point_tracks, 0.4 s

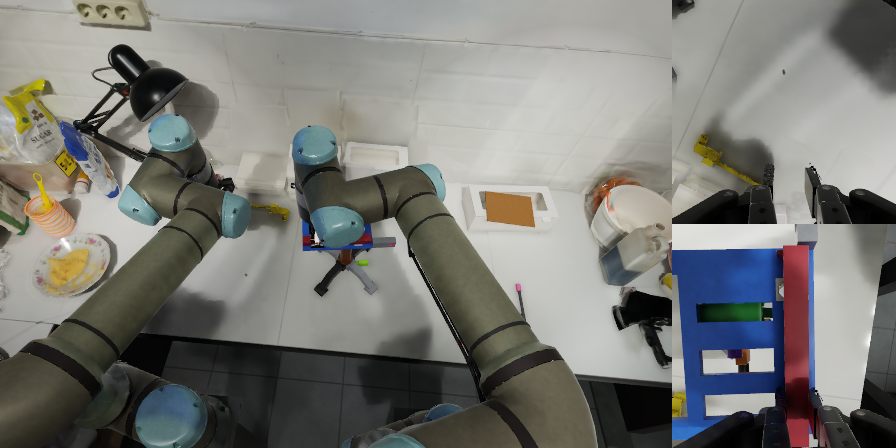R -43 33 909, -3 52 85, 4 85 -52, 19. L -306 -43 993, -4 39 92, -92 35 -19, 27. Camera 1053, 2 -56 -83
0: (316.5, 209.4, 0.807)
1: (317.2, 231.1, 0.919)
2: (317.5, 246.0, 0.899)
10: (200.7, 183.6, 0.882)
11: (204.8, 209.9, 0.989)
12: (223.2, 203.4, 0.997)

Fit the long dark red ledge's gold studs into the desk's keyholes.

0: (316.5, 211.4, 0.805)
1: (317.3, 236.4, 0.912)
2: (317.5, 244.1, 0.902)
10: (200.7, 183.7, 0.882)
11: (204.7, 210.0, 0.989)
12: (223.2, 203.4, 0.997)
